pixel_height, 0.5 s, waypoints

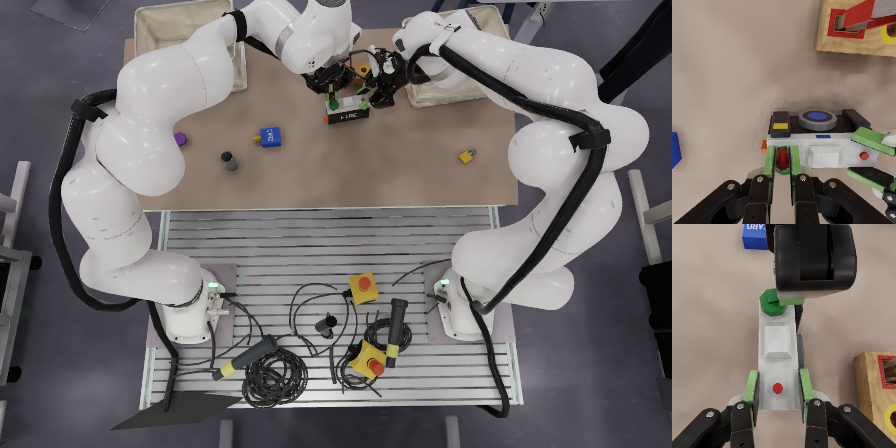R 71 990 658, -69 71 -14, -19 0 98, 39. L -19 960 655, 1 100 2, 98 -1 20, 12. Camera 1069, -1 96 28, 100 1 0

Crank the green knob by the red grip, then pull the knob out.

R363099079500500501461 L335094108500500500488
